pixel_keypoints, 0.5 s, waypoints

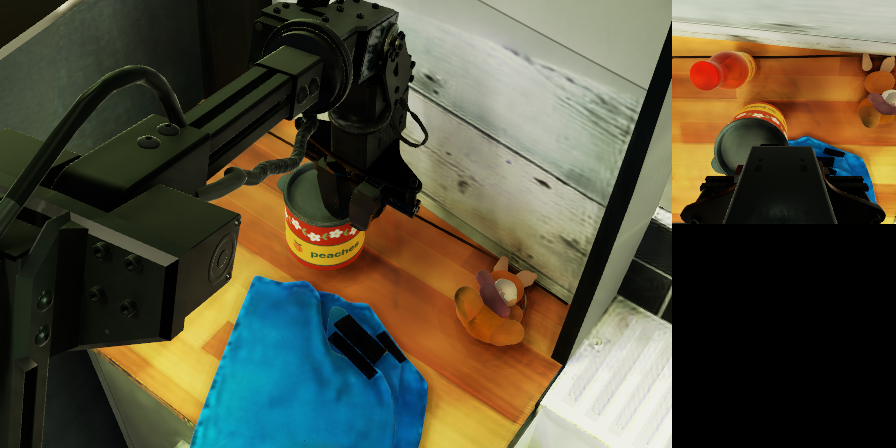R 14 -14 685, 0 60 80, 80 48 -36, 8. Camera 624, 0 -60 -80

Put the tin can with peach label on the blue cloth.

R544406379525577395551601398
